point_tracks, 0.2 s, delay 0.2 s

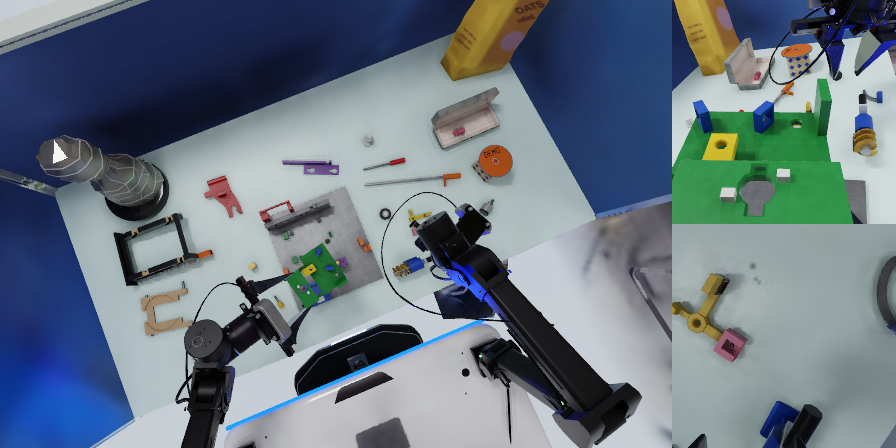R 216 46 858, 3 -11 99, 73 68 5, 37. L -72 128 754, 78 -54 31, 55 83 6, 68. Camera 968, 0 -15 -99
0: (450.3, 256.1, 0.739)
1: (426.7, 236.5, 0.857)
2: (445.6, 254.4, 0.860)
10: (244.0, 331.3, 0.717)
11: (310.9, 310.6, 0.757)
12: (285.0, 272.5, 0.751)

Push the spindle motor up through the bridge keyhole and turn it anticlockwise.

0: (452.6, 258.6, 0.784)
1: (444.9, 227.0, 0.890)
2: (464.2, 244.0, 0.891)
10: (244.1, 331.2, 0.717)
11: (305.0, 301.7, 0.755)
12: (291.2, 281.5, 0.752)
